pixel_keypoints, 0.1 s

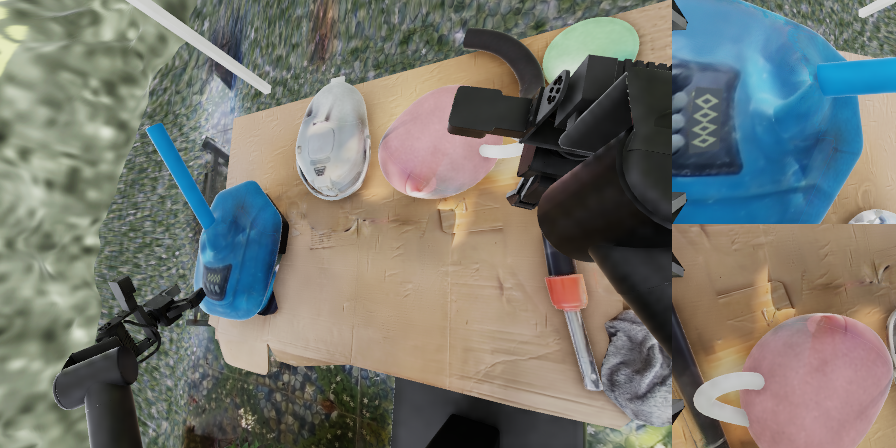R 272 -82 468, 19 8 98, 26 -96 2, 85. L -384 170 875, 47 -45 76, 84 -3 -54, 106. Camera 708, -54 -16 -82

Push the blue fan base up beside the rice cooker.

L331675513385633511355625515
